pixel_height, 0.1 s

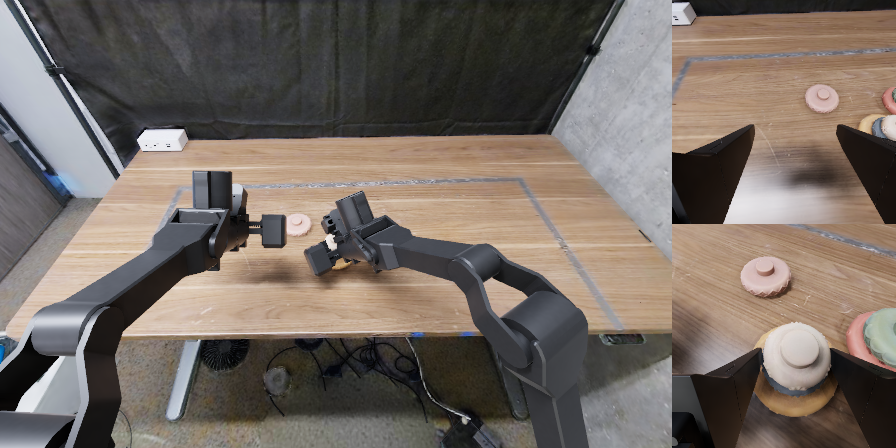R -8 584 485, -37 71 60, 85 1 52, 57. L -190 482 454, 2 65 76, 100 1 -3, 74. Camera 622, -1 72 69, 100 1 0

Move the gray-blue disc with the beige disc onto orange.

R336246037500500500490 L247227139500500500501
